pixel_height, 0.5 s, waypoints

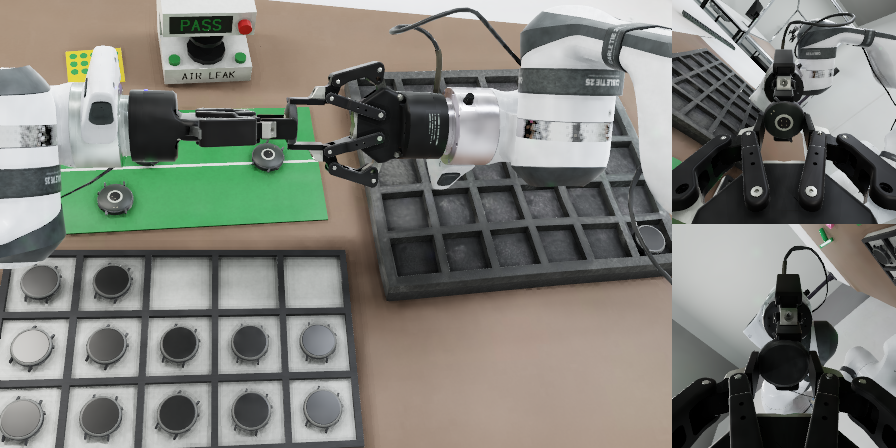R 51 623 502, -99 -1 -10, 7 71 -70, 46. L 36 625 497, 99 0 11, 8 -71 -70, 46. Camera 858, 13 85 51, 99 -15 0

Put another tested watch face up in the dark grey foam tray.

R336130229501499494460 L257125231500500507524
